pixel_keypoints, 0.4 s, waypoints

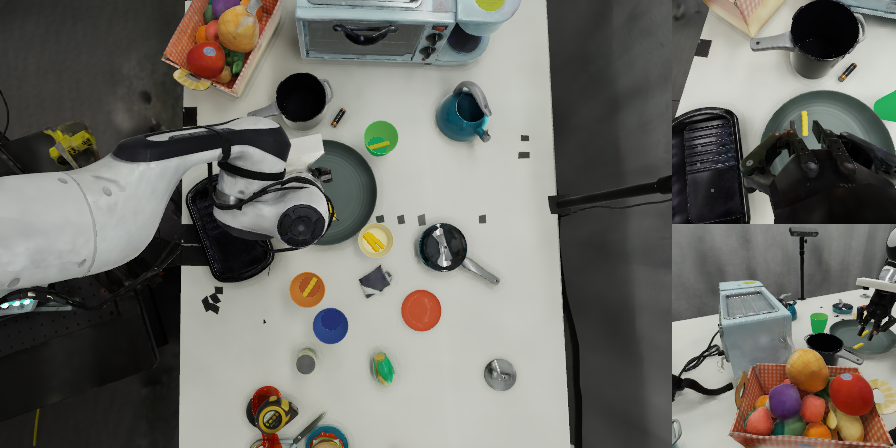R -82 -117 883, -9 -35 93, 98 -20 2, 34. Camera 938, 0 -7 -100

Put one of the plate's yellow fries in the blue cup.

R470444537456428533482420532
